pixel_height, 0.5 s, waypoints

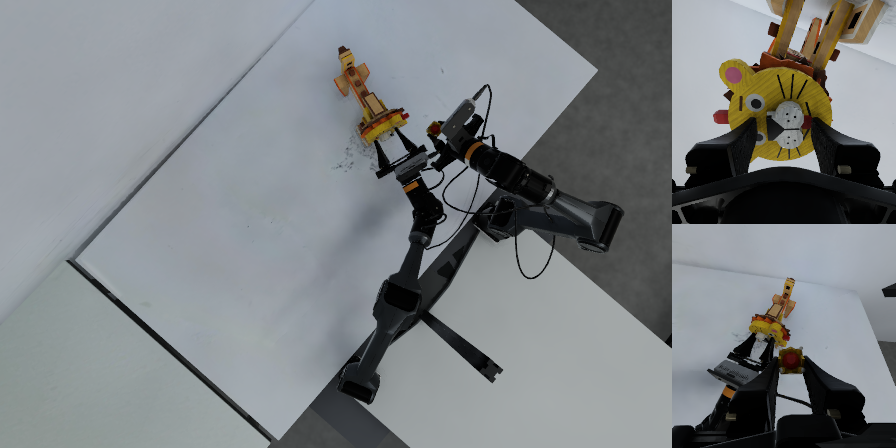R 229 1064 256, -43 73 53, 64 -16 75, 30. L 131 1211 273, -49 -1 87, -82 35 -45, 56. Camera 1340, 0 100 4, 100 0 0

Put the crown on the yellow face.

R438132276500500500470 L388138127499501499501
